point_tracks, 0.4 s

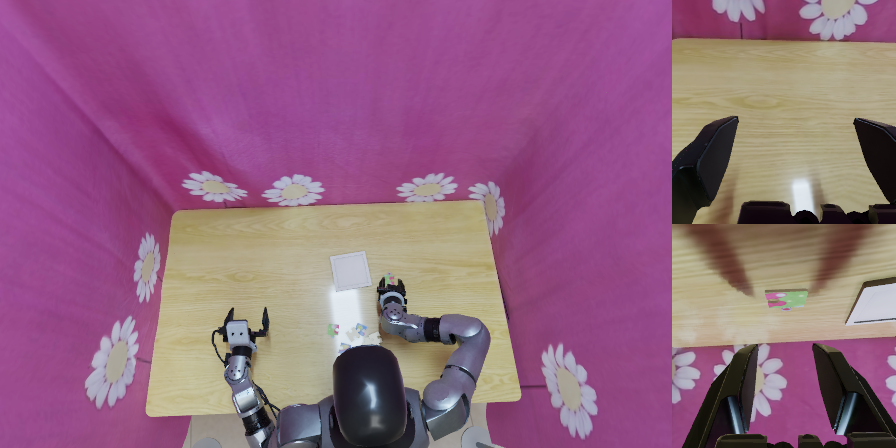R 159 161 1129, 9 -45 89, -99 -14 3, 37. L -231 233 1046, 1 -75 66, 100 -1 -3, 82. Camera 1151, -1 -39 -92
0: (392.7, 306.8, 1.023)
1: (401.1, 281.6, 1.129)
2: (381.4, 278.7, 1.130)
10: (241.6, 355.1, 0.967)
11: (268.2, 311.3, 1.045)
12: (230.2, 311.4, 1.048)

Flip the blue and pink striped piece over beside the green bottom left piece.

0: (395.1, 302.1, 1.000)
1: (398.6, 289.3, 1.119)
2: (380.1, 282.9, 1.116)
10: (241.6, 355.0, 0.967)
11: (268.2, 311.2, 1.045)
12: (230.2, 311.4, 1.048)
